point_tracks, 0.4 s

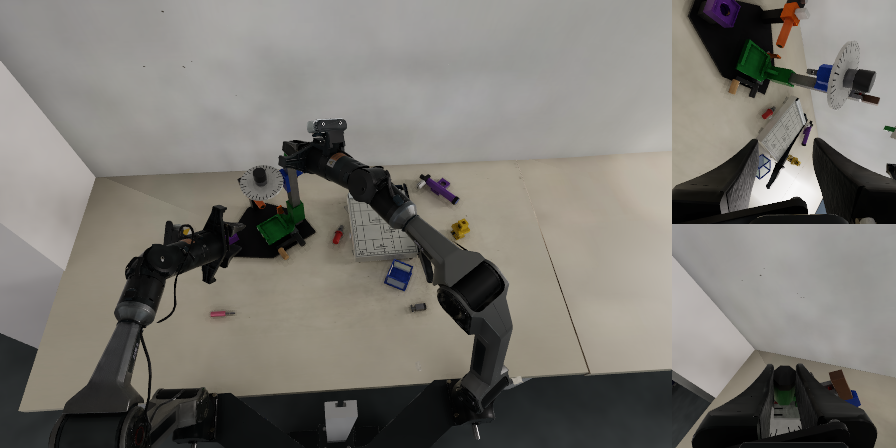R -95 -166 859, -70 -42 58, 69 -21 69, 17. L -216 28 866, 41 -20 89, 23 -92 -32, 44. Camera 992, 0 -53 -85
0: (330.6, 165.1, 0.789)
1: (285.1, 147.2, 0.846)
2: (298.2, 145.9, 0.871)
10: (195.6, 251.5, 0.759)
11: (238.1, 223.3, 0.855)
12: (233.5, 250.4, 0.876)

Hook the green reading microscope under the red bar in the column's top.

0: (316.5, 160.8, 0.816)
1: (276.6, 144.9, 0.881)
2: (283.8, 144.4, 0.895)
10: (195.6, 251.4, 0.759)
11: (238.1, 222.9, 0.855)
12: (233.5, 250.4, 0.876)
